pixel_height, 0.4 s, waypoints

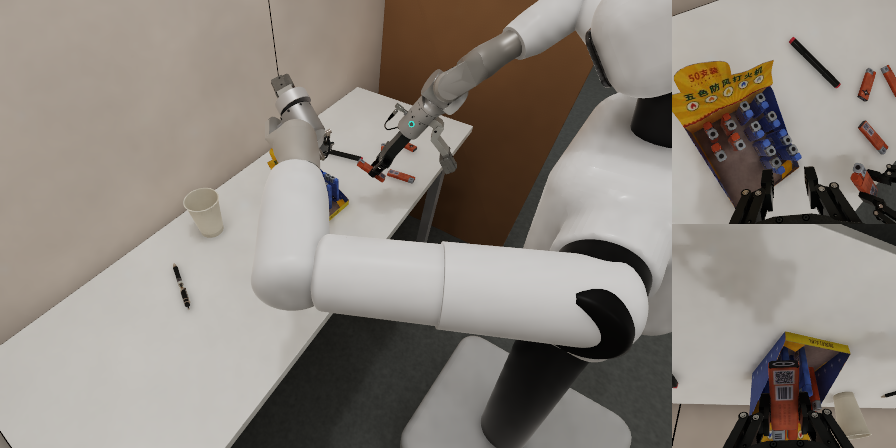R 91 622 756, -51 86 7, -24 -6 -97, 24. L -52 559 734, 5 79 61, 88 -32 34, 29. Camera 750, -1 74 67, 100 1 0

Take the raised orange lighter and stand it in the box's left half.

R368164159503498521476 L324147227505528479501
